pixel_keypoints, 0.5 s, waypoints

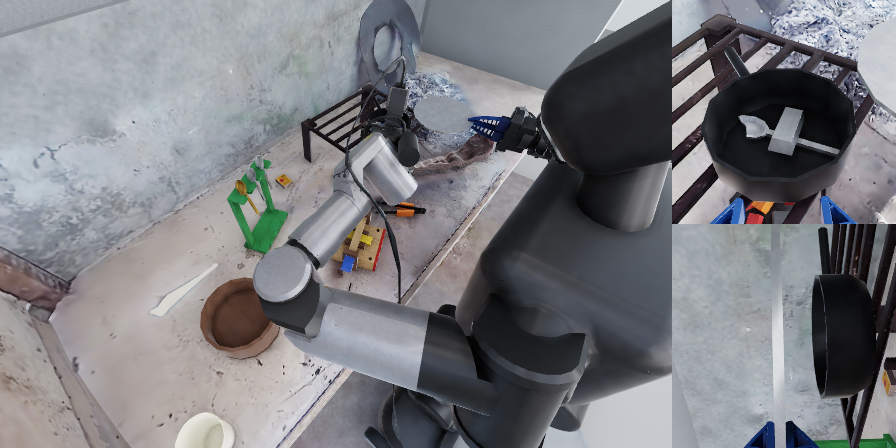R 379 -282 825, -90 -36 25, 0 58 82, 4. L 136 -243 755, 20 -53 83, 98 18 -12, 32. Camera 750, 0 -57 -82

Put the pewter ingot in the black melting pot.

R680367500636345504635352496 L551384485563364488540360488
